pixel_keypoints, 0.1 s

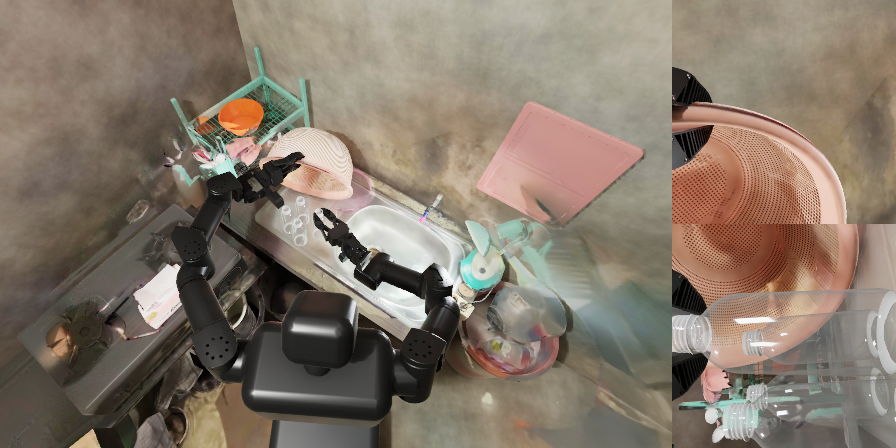R -66 -41 1413, -62 -67 40, -78 50 -37, 28. L -128 -242 1316, 79 -54 28, 1 47 88, 11. Camera 1397, 0 -49 -87

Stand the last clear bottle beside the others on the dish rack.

R500514509483481502479485510 L437425500465404496465398504
